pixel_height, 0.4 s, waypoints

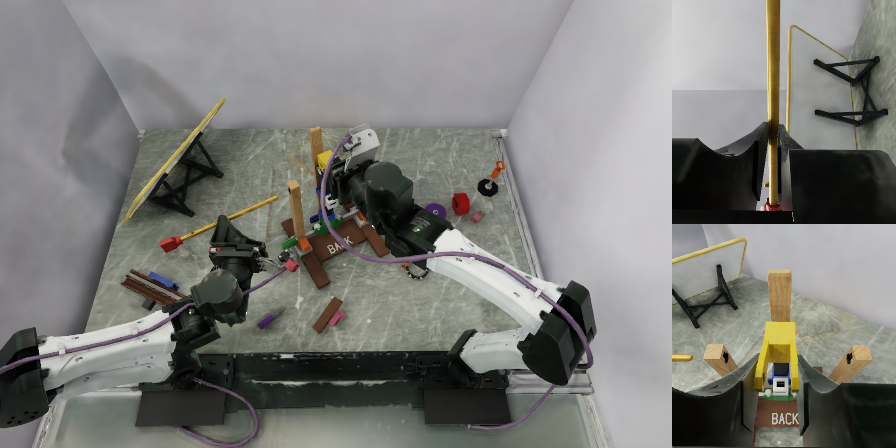R 7 636 512, -48 12 87, 87 -2 49, 30. L -211 700 418, 2 -1 100, 1 100 1, 10. Camera 963, 1 86 51, 100 -1 0

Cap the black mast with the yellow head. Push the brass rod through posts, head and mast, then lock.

R335163339503500504470 L233221263501501500490
